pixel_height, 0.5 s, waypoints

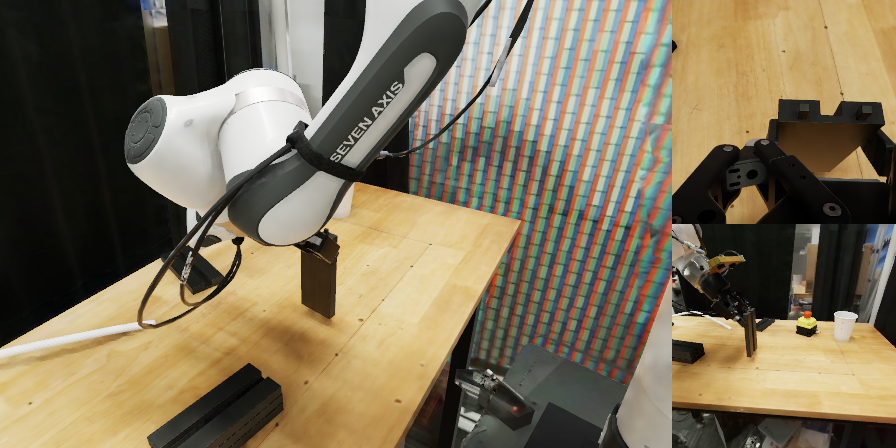R -31 370 608, 44 72 54, 77 1 -64, 64. Camera 508, 0 47 88, 100 0 0

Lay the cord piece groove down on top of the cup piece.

R303262139527543530480
